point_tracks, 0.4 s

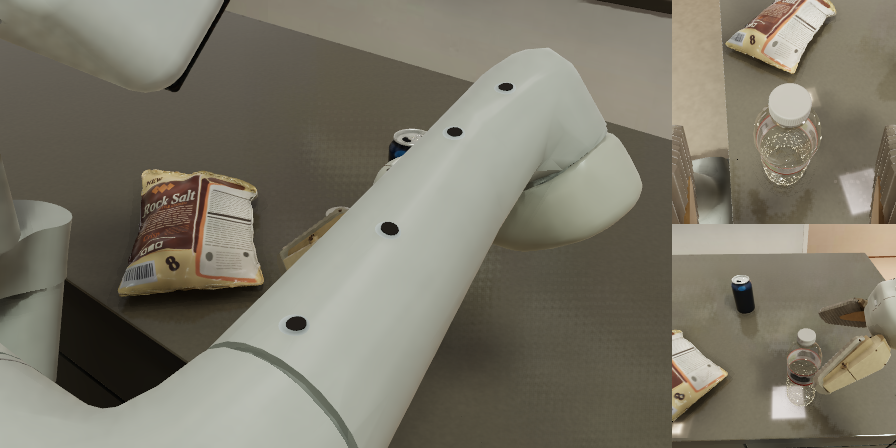R 14 16 752, -46 20 86, 81 -31 50, 132. Camera 575, 0 -87 -50
0: (422.2, 213.7, 0.648)
1: (282.2, 269.3, 0.713)
2: (412.8, 216.4, 0.790)

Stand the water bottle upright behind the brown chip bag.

0: (443.1, 264.2, 0.643)
1: (297.6, 303.0, 0.711)
2: (430.4, 250.6, 0.785)
